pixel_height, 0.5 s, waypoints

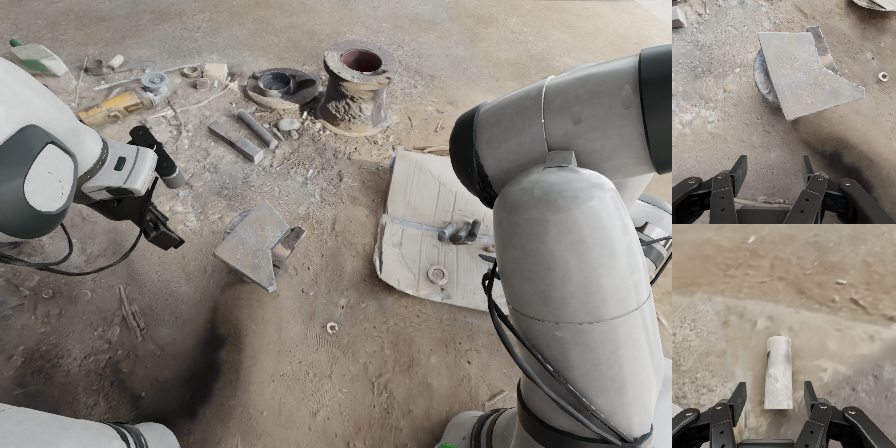R 624 701 449, 54 82 22, 39 -1 -92, 63. L -279 531 350, 18 97 16, 64 0 -76, 62. Camera 769, 4 81 58, 100 -5 0

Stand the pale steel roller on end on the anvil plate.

R569253020501501500501
